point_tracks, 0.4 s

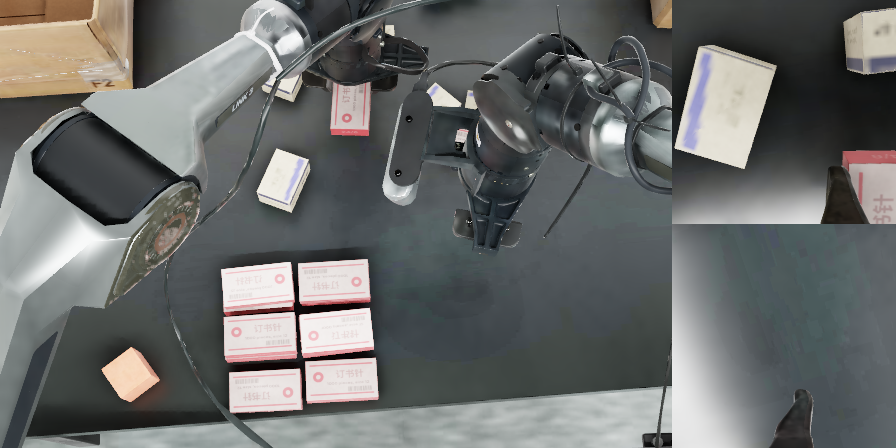R 136 -27 785, 3 28 96, 22 -94 27, 69. L 16 -146 881, 4 17 99, 100 7 -5, 38. Camera 853, -4 -31 -95
0: (508.1, 145.4, 0.670)
1: (477.7, 241.0, 0.774)
2: (495.3, 149.5, 0.797)
10: (349.1, 33.6, 0.762)
11: (380.6, 80.9, 0.879)
12: (323.3, 77.3, 0.882)

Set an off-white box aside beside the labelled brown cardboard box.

0: (494.6, 29.6, 0.685)
1: (441.0, 124.0, 0.794)
2: (497.8, 51.4, 0.811)
10: (207.1, 71.9, 0.744)
11: (257.7, 123.3, 0.858)
12: (211.8, 104.6, 0.866)
